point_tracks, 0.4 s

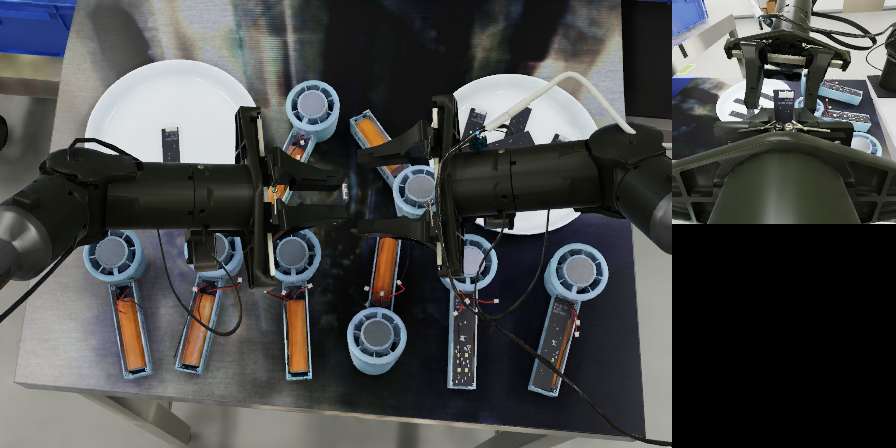R 34 -29 759, -94 7 34, -1 -98 20, 53. L -7 -24 749, 93 0 37, 10 96 -25, 19. Camera 859, 1 -35 -94
0: (504.8, 180.6, 0.719)
1: (373.9, 231.3, 0.752)
2: (372.8, 154.0, 0.766)
10: (198.0, 196.5, 0.704)
11: (331.0, 218.3, 0.744)
12: (326.6, 177.8, 0.753)

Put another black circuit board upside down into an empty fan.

0: (493.5, 180.2, 0.723)
1: (365.6, 236.7, 0.754)
2: (361.8, 159.3, 0.771)
10: (198.7, 196.2, 0.702)
11: (332.7, 217.1, 0.739)
12: (329.4, 181.1, 0.748)
